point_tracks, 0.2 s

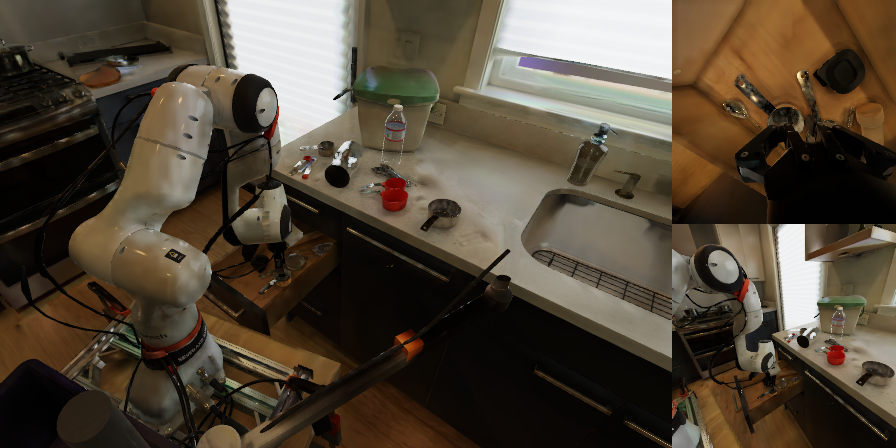R -183 156 1245, 0 77 63, -12 -63 77, 27. Camera 651, 0 -76 -65
0: (277.9, 243.8, 1.169)
1: (281.6, 275.3, 1.227)
2: (281.6, 265.2, 1.263)

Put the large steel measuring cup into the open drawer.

0: (275.7, 230.9, 1.134)
1: (279.6, 263.7, 1.193)
2: (279.6, 253.4, 1.229)
